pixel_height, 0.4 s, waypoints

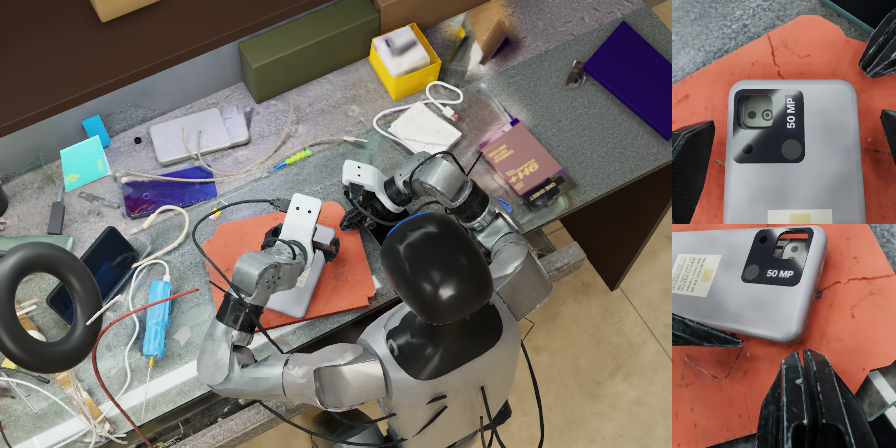R 15 1396 734, -73 66 -19, 4 32 95, 0. L -44 1388 709, 23 71 67, 95 -1 -31, 81. Camera 1431, 0 88 47, 100 0 0

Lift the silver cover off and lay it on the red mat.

R344229028499501497500 L311233042503500500501
